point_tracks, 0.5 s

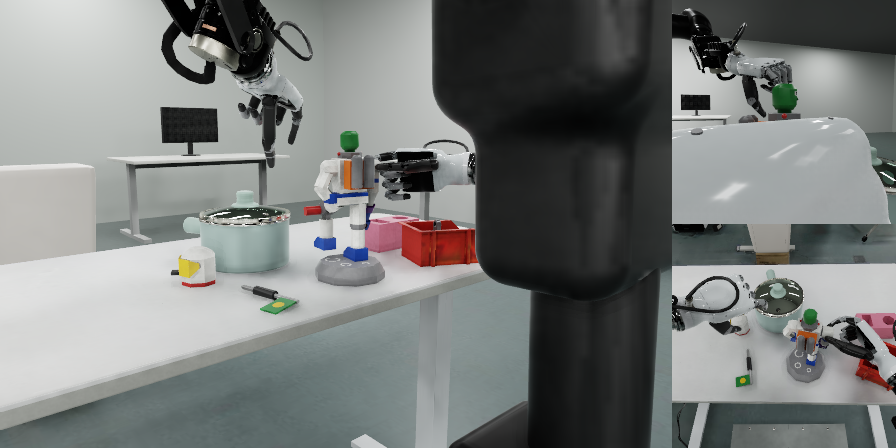R 62 -98 903, -83 -25 -49, -46 -16 87, 25, tips -67 134 179, -67 174 195, -65 125 142, -84 131 131, -103 137 119. L -83 -110 797, 16 84 52, 29 -54 79, 69, tips 37 98 195, 38 195 207, 46 124 155, 66 127 146, 87 134 139. Camera 254, 0 -98 -18
0: (424.9, 186.8, 0.962)
1: (379.4, 167.6, 0.884)
2: (365.5, 165.8, 0.923)
3: (-0.067, 0.134, 0.179)
4: (-0.067, 0.174, 0.195)
5: (-0.065, 0.125, 0.142)
6: (-0.084, 0.131, 0.131)
7: (-0.103, 0.137, 0.119)
10: (263.1, 72.6, 0.735)
11: (291.7, 138.9, 0.832)
12: (269.9, 164.4, 0.762)
13: (0.037, 0.098, 0.195)
14: (0.038, 0.195, 0.207)
15: (0.046, 0.124, 0.155)
16: (0.066, 0.127, 0.146)
17: (0.087, 0.134, 0.139)

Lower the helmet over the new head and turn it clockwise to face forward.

0: (425.0, 186.7, 0.962)
1: (375.4, 167.1, 0.894)
2: (369.3, 166.3, 0.912)
3: (-0.067, 0.133, 0.179)
10: (183.1, 120.1, 0.738)
11: (212.9, 177.1, 0.846)
12: (228.3, 201.7, 0.766)
13: (0.037, 0.096, 0.194)
14: (0.037, 0.198, 0.206)
15: (0.045, 0.124, 0.155)
